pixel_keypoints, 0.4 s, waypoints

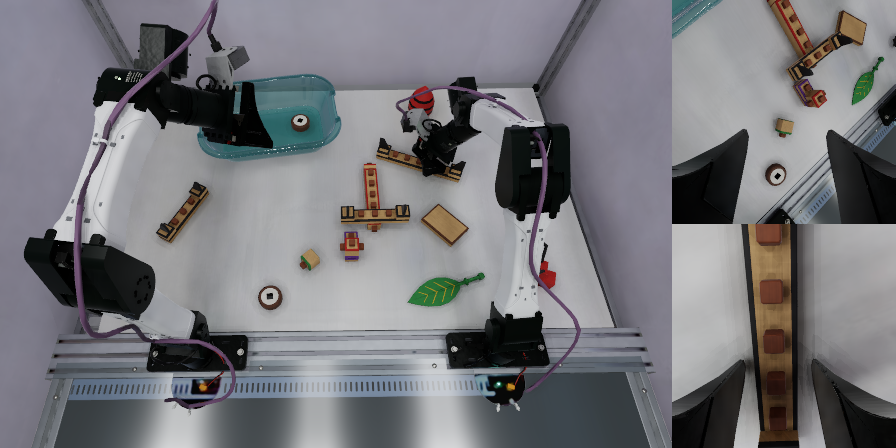R 239 -155 1053, -47 26 85, 36 -82 45, 51. L -145 -155 740, 66 -4 75, 74 23 -64, 63. Camera 872, -1 -48 -88

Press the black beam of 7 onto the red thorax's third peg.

R625380495590418503594402489 L361361500434378502409371498
